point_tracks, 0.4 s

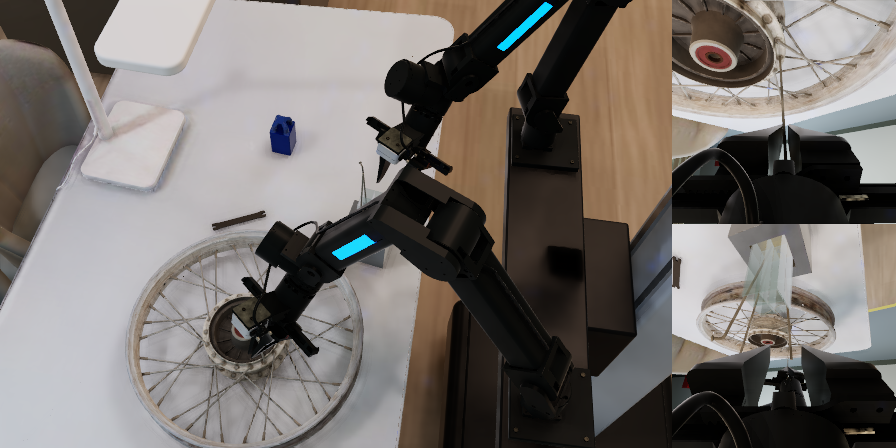R 92 -75 1216, -45 81 37, 78 56 -28, 26. L -132 204 1116, -55 77 32, 65 63 -42, 1. Camera 1218, 0 -53 -85
0: (421.4, 122.8, 1.171)
1: (377.5, 174.7, 1.222)
2: (398.2, 188.7, 1.209)
10: (294.1, 294.5, 1.078)
11: (258.9, 353.9, 1.112)
12: (251.1, 344.8, 1.120)

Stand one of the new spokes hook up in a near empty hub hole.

0: (421.4, 122.8, 1.172)
1: (377.5, 174.7, 1.223)
2: (398.2, 188.7, 1.210)
10: (294.2, 294.5, 1.085)
11: (259.5, 353.5, 1.119)
12: (252.1, 344.8, 1.127)
